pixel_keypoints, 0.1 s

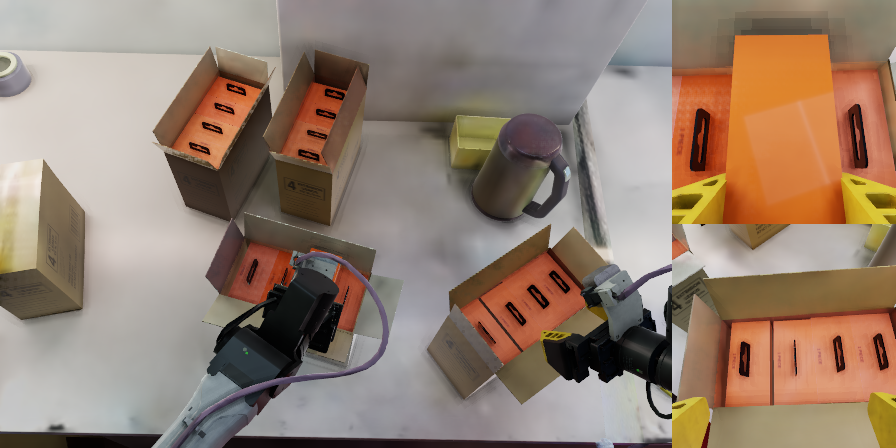R 324 134 745, -43 -19 88, 84 -44 32, 83. L -40 120 841, 16 -20 97, 95 28 -10, 50. Camera 1022, 3 -48 -87

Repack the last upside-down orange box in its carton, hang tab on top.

R802668507689643481738600508 L453645435491601442458586441
